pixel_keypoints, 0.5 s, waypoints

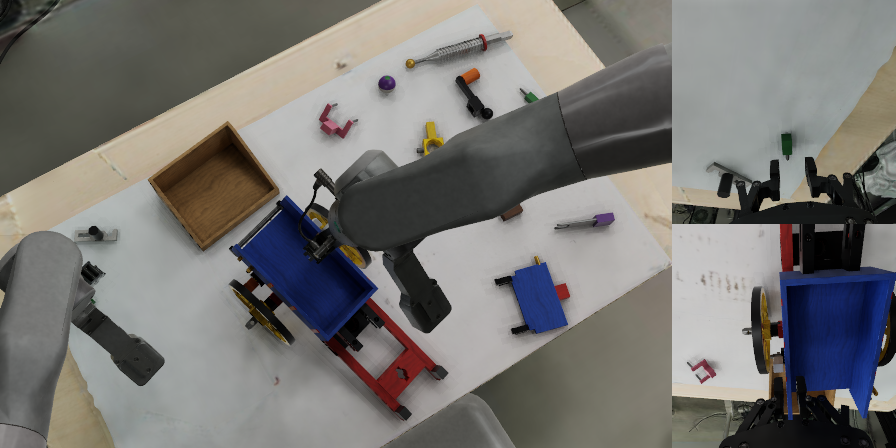R -8 13 916, -20 12 97, -69 69 -23, 12. L -345 97 1008, -19 15 97, -63 74 -23, 25. Camera 1038, 0 -31 -95

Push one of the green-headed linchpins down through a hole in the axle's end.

R514497500501505499485528501 L234601522237626520258593519
